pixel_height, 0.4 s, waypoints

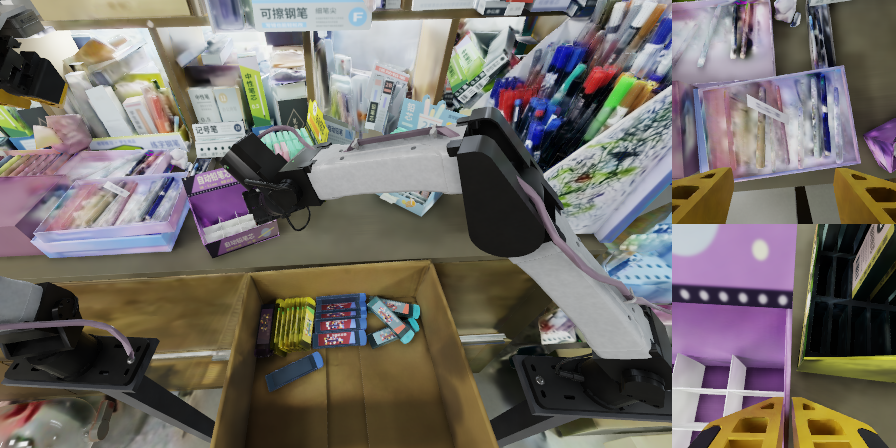R -147 420 465, -33 67 66, 89 -1 46, 3. L -452 185 444, 1 88 48, 100 1 -4, 51. Camera 492, -1 72 69, 100 2 0

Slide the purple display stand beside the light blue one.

R293213077501529501498 L039100308500500500501
